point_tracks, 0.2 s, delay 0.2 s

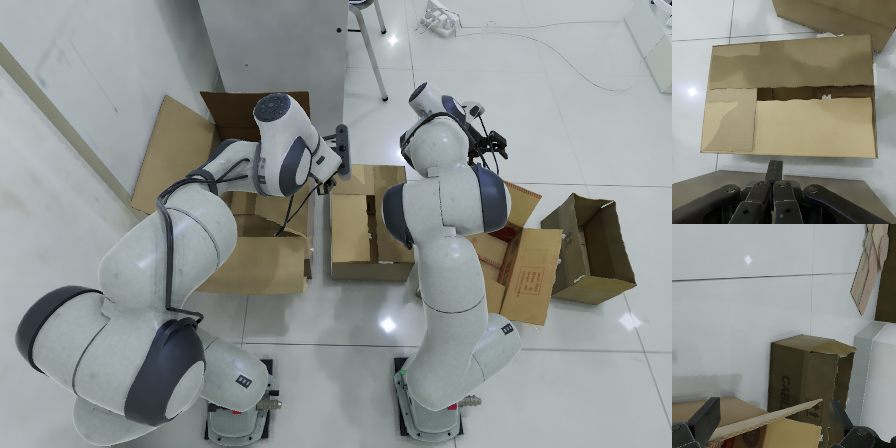R 486 -185 1172, 77 48 42, 61 -35 -71, 88. L -12 -108 988, 29 29 91, 4 95 -32, 1. Camera 1165, 2 -47 -88
0: (469.1, 142.1, 1.121)
1: (477.9, 172.0, 1.210)
2: (509.5, 156.0, 1.134)
10: (316.0, 162.2, 0.879)
11: (331.6, 186.2, 0.985)
12: (331.3, 179.0, 0.992)

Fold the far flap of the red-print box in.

0: (487.8, 148.6, 1.081)
1: (477.3, 177.4, 1.193)
2: (514.7, 169.9, 1.141)
10: (316.0, 162.2, 0.879)
11: (331.6, 186.1, 0.985)
12: (331.3, 179.0, 0.992)
